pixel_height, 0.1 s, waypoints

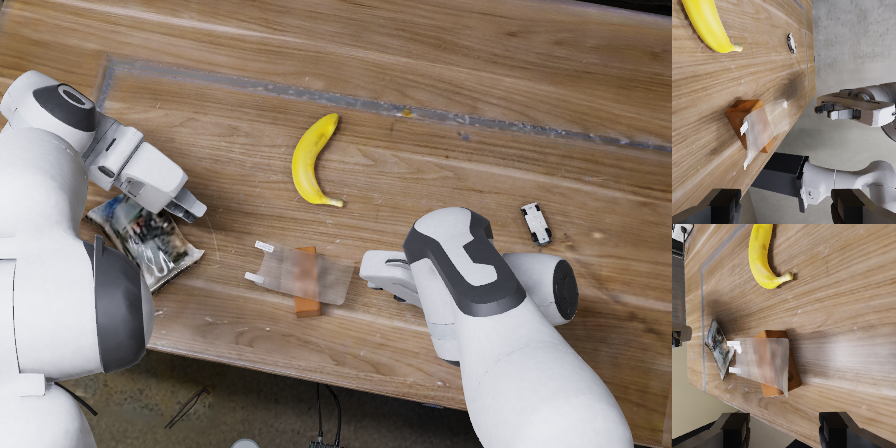R 76 1137 264, -66 73 17, 71 68 -19, 39. L -202 1123 372, 80 37 -48, 33 -93 -18, 50. Camera 1285, 0 95 30, 100 0 0

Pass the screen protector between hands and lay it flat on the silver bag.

R377284125501499503502 L194210161499499496500
